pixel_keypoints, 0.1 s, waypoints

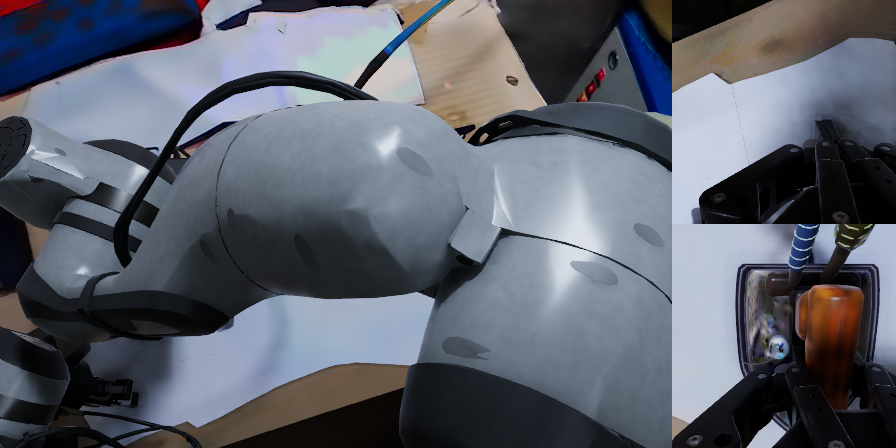R -241 59 777, 15 37 92, 12 92 -39, 32. L -309 263 802, 36 41 84, -93 15 32, 0. Camera 857, 0 -39 -92

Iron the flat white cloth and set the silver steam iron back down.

R285536514326567505326586520 L236744505291763504302762504
